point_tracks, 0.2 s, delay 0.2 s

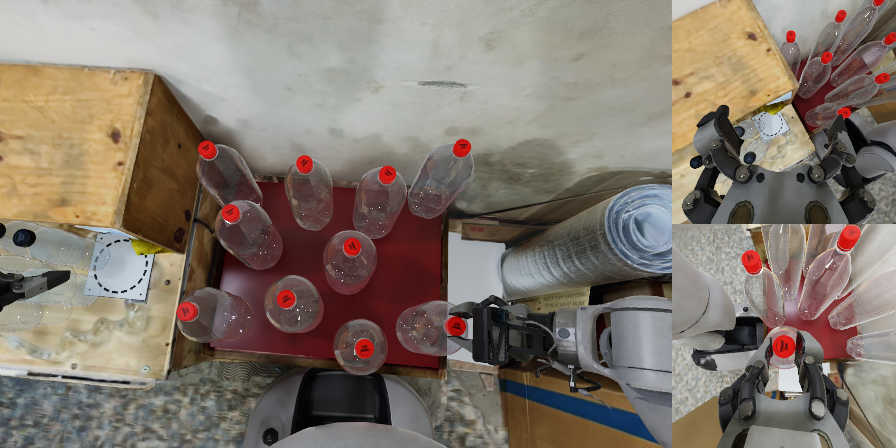R 187 162 624, -77 8 64, 12 -95 27, 31. L -398 27 520, 42 -45 79, 84 52 -15, 121. Camera 974, 0 -27 -96
0: (537.0, 333.2, 0.548)
1: (453.6, 342.8, 0.617)
2: (454.9, 309.9, 0.631)
10: (-79.6, 298.7, 0.425)
11: (73.7, 273.4, 0.509)
12: (-3.2, 217.0, 0.531)

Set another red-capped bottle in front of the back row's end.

0: (545.1, 332.7, 0.527)
1: (458.4, 337.7, 0.600)
2: (459.4, 312.7, 0.610)
10: (-79.6, 298.7, 0.425)
11: (73.6, 273.5, 0.509)
12: (-3.2, 217.0, 0.531)
